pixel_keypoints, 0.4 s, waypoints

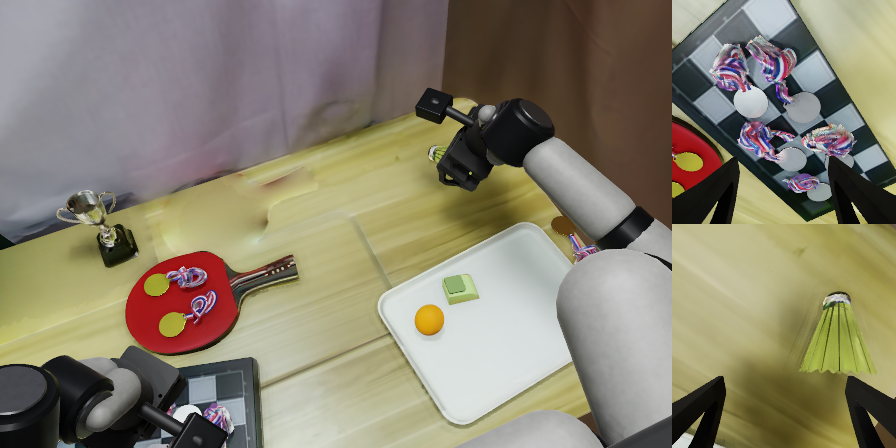R 193 -100 924, -22 23 95, 52 -79 32, 76. L -212 225 653, -1 54 84, -45 75 -49, 57. Camera 825, 0 -54 -84

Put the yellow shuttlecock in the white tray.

R651340546605409550642347539 L281750500292847498335750502
